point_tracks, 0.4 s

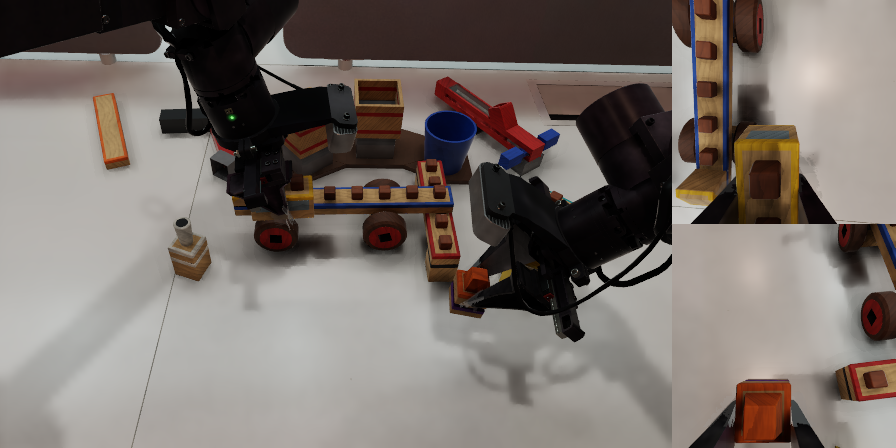R 139 59 545, -68 46 58, 11 -71 69, 31. L -59 -30 580, 24 63 73, 8 74 -67, 31. Camera 533, 2 -68 -74
0: (600.2, 228.6, 0.476)
1: (483.5, 307.4, 0.528)
2: (479.8, 265.3, 0.563)
10: (234.0, 100.5, 0.492)
11: (278.5, 212.7, 0.563)
12: (277.8, 177.0, 0.597)

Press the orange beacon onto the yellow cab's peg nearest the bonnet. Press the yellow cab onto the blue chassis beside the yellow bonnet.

0: (598.8, 220.5, 0.478)
1: (482.1, 292.5, 0.533)
2: (478.3, 275.7, 0.547)
10: (240.3, 97.7, 0.516)
11: (282.8, 196.7, 0.595)
12: (283.6, 183.5, 0.608)
